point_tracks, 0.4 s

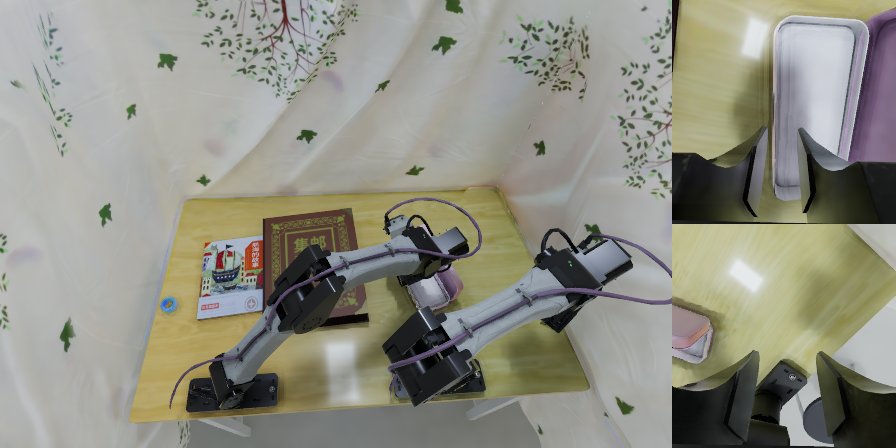R 402 173 753, 35 25 90, 66 61 -43, 52. L 180 123 942, -7 3 100, 92 -38 7, 27. Camera 908, -3 -56 -83
0: (541.9, 306.1, 0.645)
1: (517.7, 296.7, 0.769)
2: (549.1, 321.7, 0.738)
10: (420.4, 277.4, 0.823)
11: (414.9, 268.5, 0.944)
12: (398.2, 275.6, 0.941)

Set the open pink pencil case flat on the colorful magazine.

0: (542.3, 305.9, 0.645)
1: (518.2, 296.2, 0.769)
2: (550.0, 321.4, 0.737)
10: (419.4, 280.9, 0.833)
11: (412.7, 272.5, 0.955)
12: (396.0, 279.3, 0.950)
